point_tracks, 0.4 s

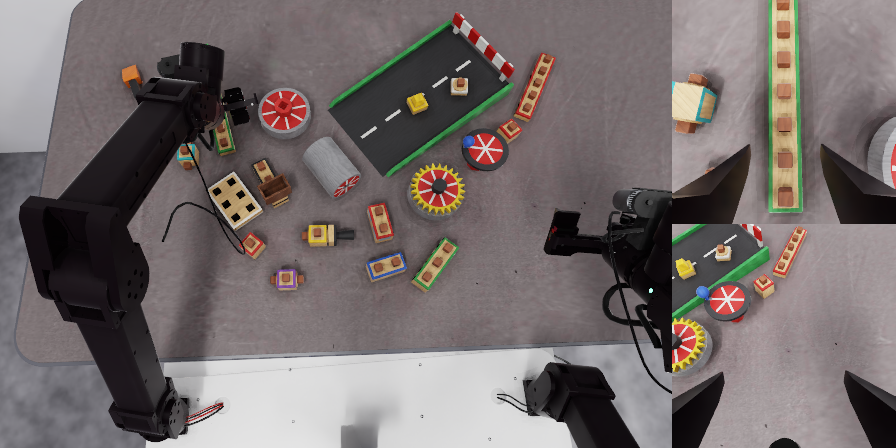R 359 -8 604, 5 -44 90, 100 8 -2, 92. L -226 -201 803, -13 -19 97, 96 -26 8, 53. Camera 765, 0 -30 -95
0: (641.8, 263.2, 0.496)
1: (551.8, 215.2, 0.604)
2: (631.9, 221.7, 0.603)
10: (204.3, 112.1, 0.686)
11: (234.2, 111.5, 0.805)
12: (195.8, 121.0, 0.800)

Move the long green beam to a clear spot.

0: (641.9, 263.0, 0.496)
1: (551.7, 215.2, 0.605)
2: (631.9, 221.7, 0.603)
10: (205.3, 112.2, 0.692)
11: (233.8, 110.2, 0.811)
12: (195.3, 120.3, 0.805)
